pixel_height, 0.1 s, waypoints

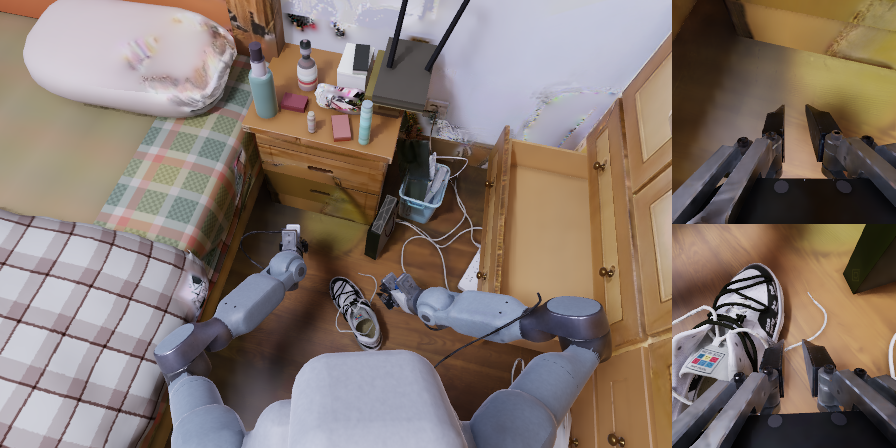R 156 1322 443, -39 83 40, 72 1 69, 18. L -124 1297 627, 0 74 67, 100 0 1, 19. Camera 1448, 1 88 47, 100 -1 0

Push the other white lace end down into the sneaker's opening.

R379286092504493504505 L297238151500500500501
